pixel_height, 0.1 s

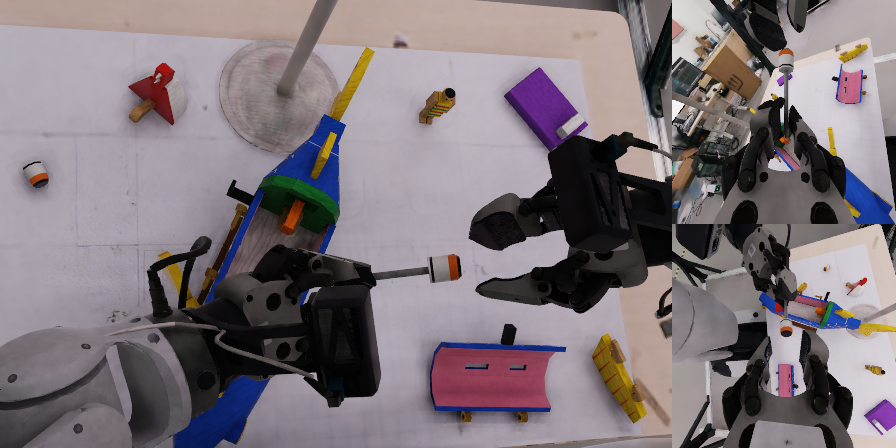R 268 537 142, -77 63 -12, -1 18 98, 40. L 178 587 134, 85 24 47, 31 50 -81, 5. Camera 852, 26 92 28, 96 -27 0

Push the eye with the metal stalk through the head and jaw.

R474263309500500500501 L354279265500500500495
